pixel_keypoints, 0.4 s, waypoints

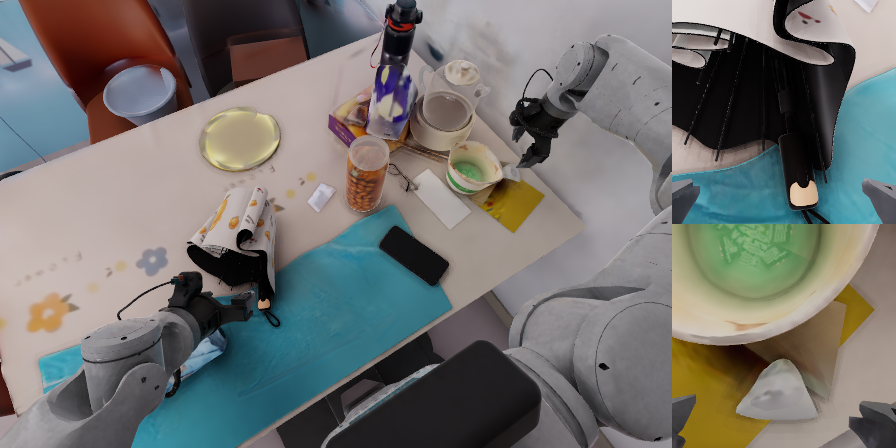R 469 -185 824, -4 40 91, 8 -91 41, 79. L -209 138 626, 14 -13 98, 99 -4 -14, 79. Camera 786, 0 -42 -91

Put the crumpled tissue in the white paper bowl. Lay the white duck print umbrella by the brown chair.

R710343531689415526680370526 L378642523433609518386607520
